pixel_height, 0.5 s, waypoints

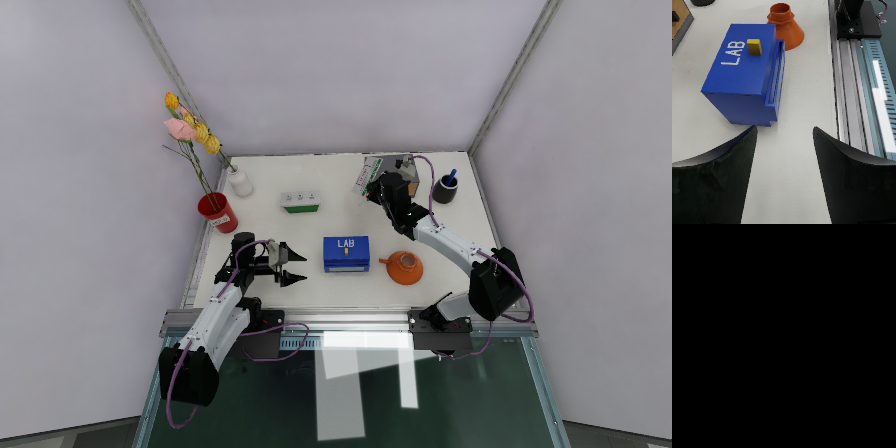R 90 729 565, -18 33 93, -80 -60 5, 3. L -132 823 312, 97 20 12, 12 2 -99, 59. Camera 962, -3 87 50, 100 3 0

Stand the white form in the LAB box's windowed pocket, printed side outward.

R361199237485440448497 L303268139500500500501
